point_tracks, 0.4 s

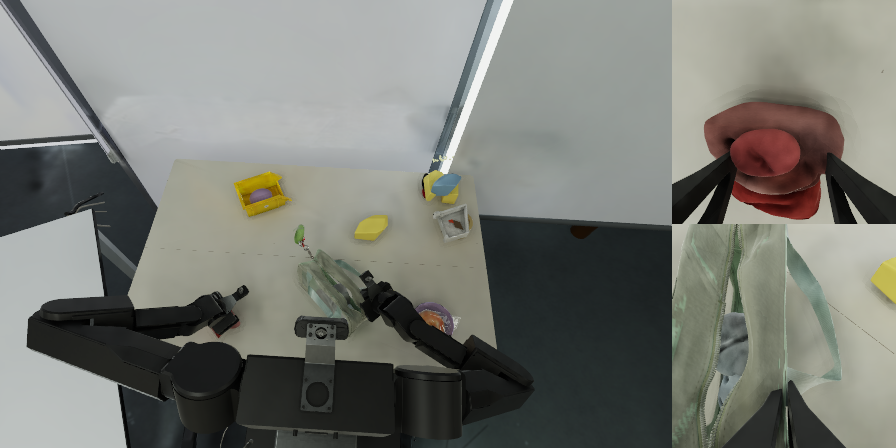R 78 203 1154, -47 -13 87, 76 -56 33, 3. L -336 271 1189, -2 28 96, 63 75 -21, 61. Camera 1243, 1 -50 -86
0: (386.9, 306.0, 1.049)
1: (359.8, 295.7, 1.150)
2: (365.7, 290.9, 1.158)
10: (213.1, 311.6, 1.073)
11: (232.3, 324.9, 1.180)
12: (216.7, 303.5, 1.197)

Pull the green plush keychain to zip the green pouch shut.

0: (386.8, 306.0, 1.049)
1: (360.2, 295.4, 1.150)
2: (365.3, 291.2, 1.157)
10: (214.0, 310.4, 1.073)
11: (233.5, 323.6, 1.180)
12: (217.9, 302.0, 1.197)
